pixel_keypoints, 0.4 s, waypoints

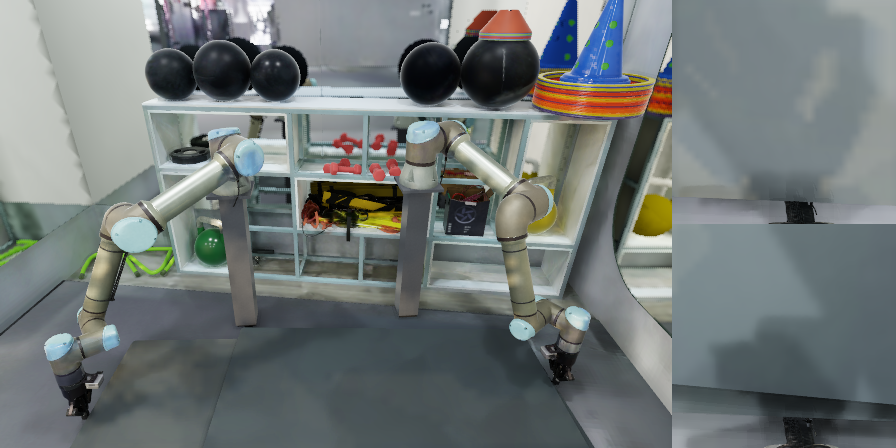R 821 587 1518, 0 89 45, -9 -45 89, 0. L -847 648 1374, 0 91 41, 9 41 -91, 0. Camera 349, 0 -89 -45

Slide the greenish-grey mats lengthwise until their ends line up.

R726698499720737499717731499 L253747498261790498263783498
